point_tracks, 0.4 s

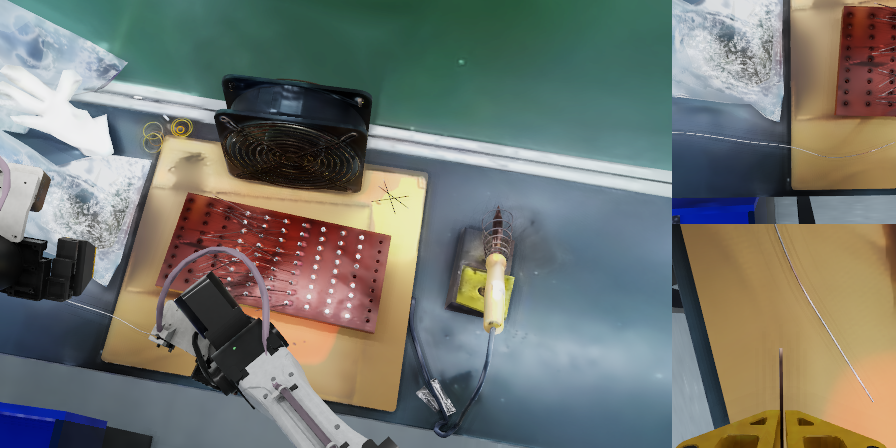R -165 177 1033, -35 17 92, 37 -88 30, 1. L -336 27 830, 7 -13 99, 98 17 -5, 94. Camera 1102, 0 -32 -95
0: (236.4, 350.4, 0.922)
1: (214.1, 358.5, 1.030)
2: (220.3, 344.6, 1.036)
10: (-24.0, 267.9, 0.712)
11: (84.4, 256.8, 0.828)
12: (-13.8, 239.4, 0.833)

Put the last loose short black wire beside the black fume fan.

0: (243.1, 348.0, 0.915)
1: (218.5, 355.2, 1.022)
2: (225.7, 342.4, 1.029)
10: (-24.0, 267.8, 0.711)
11: (84.6, 256.6, 0.827)
12: (-13.8, 239.2, 0.833)
